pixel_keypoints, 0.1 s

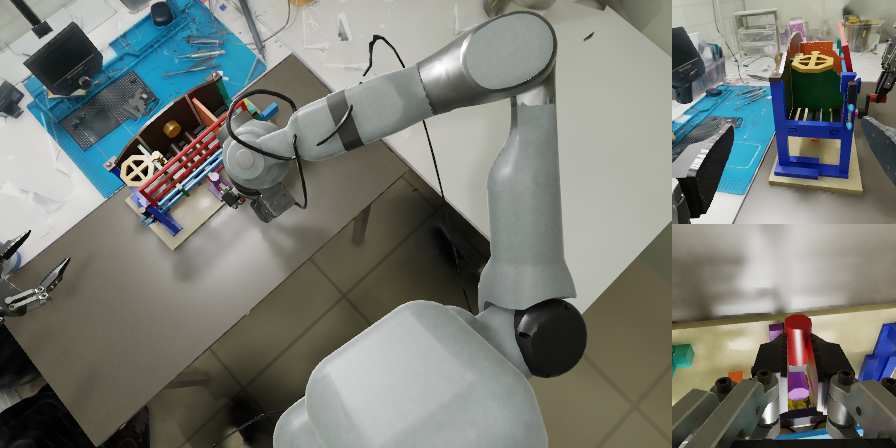R -190 -53 1027, -31 14 94, -70 63 -32, 15. L -480 38 883, 53 -75 39, 84 52 -14, 80. Camera 1074, 0 -26 -96

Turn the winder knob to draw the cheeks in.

R415436501408450499401460504 L159621500238558499191509500
